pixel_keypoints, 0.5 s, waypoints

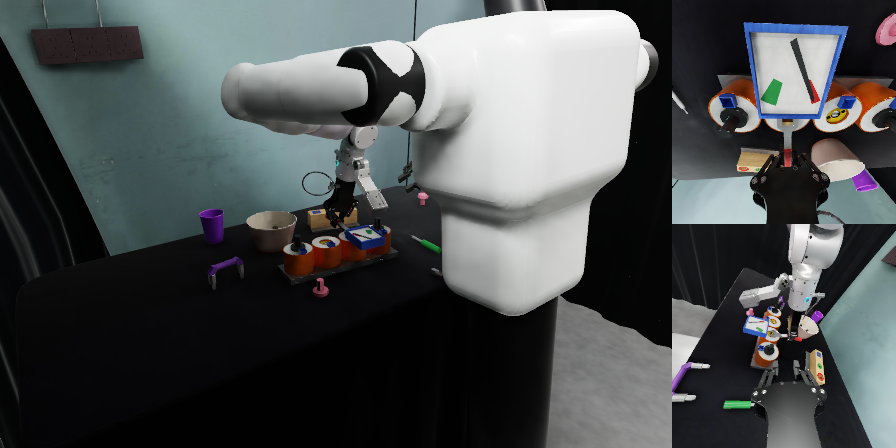R 177 -105 1160, -84 54 -9, -49 -68 55, 29. L 3 -6 1169, -17 78 61, -85 20 -49, 14. Camera 525, -1 -92 -39

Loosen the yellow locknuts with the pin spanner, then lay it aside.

R608401500576448498563427502 L506440494491503487496499486
